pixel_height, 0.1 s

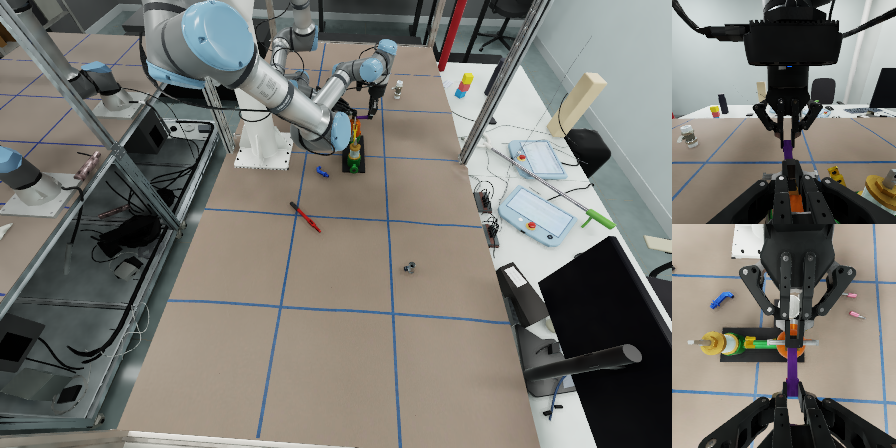R 176 841 1204, -11 99 1, 3 0 100, 20. L 97 829 1206, 93 35 -2, -3 1 -100, 15. Camera 1009, 1 83 56, 100 -1 0

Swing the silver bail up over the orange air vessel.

R369116166500500500480 L354112183499500500485
